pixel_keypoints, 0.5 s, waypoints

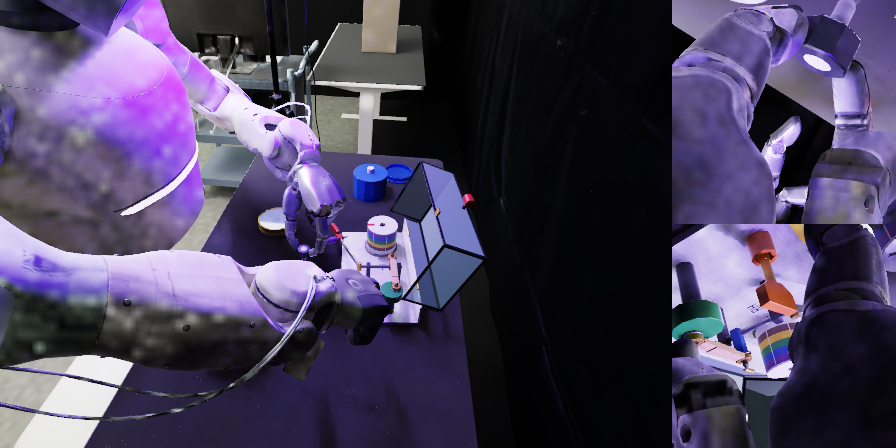R 19 150 658, 2 58 82, -97 22 -13, 78, tips -59 -48 196, -59 -143 202, -27 -77 97, -7 -80 92, 12 -87 82. L -64 50 796, -23 96 15, 92 27 -27, 20, tips -45 77 188, -45 113 194, -27 81 97, -7 82 90, 12 88 79. Camera 653, 0 -78 -63

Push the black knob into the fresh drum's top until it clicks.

R512588500543627501482650500t500500500i500500500 L529404582531490582520490569t500500500i500500500
